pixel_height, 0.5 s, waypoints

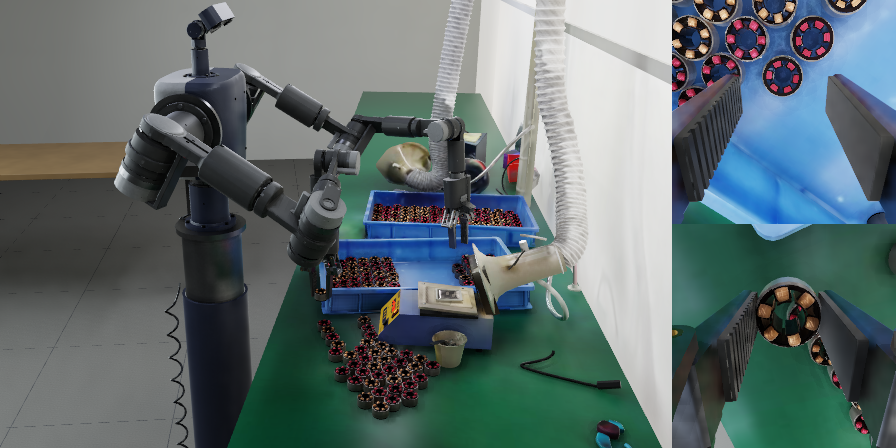R -36 777 1640, 0 100 0, 94 0 -35, 32. L 355 769 1956, 7 99 -8, -74 0 -68, 45. Camera 869, 0 34 94, 100 0 0

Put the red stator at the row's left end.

R322288101500500500493 L442249128439510517502
